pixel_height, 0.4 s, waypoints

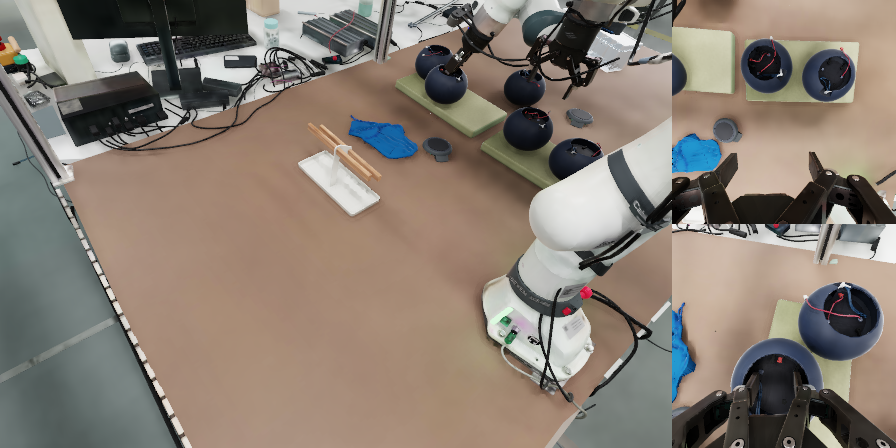R 419 632 1200, -27 94 22, 62 0 78, 50. L 548 477 864, 0 100 0, 70 0 -72, 88. Camera 764, 7 76 65, 100 -9 0

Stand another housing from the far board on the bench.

R451067152500500499519 L547090286500500500500
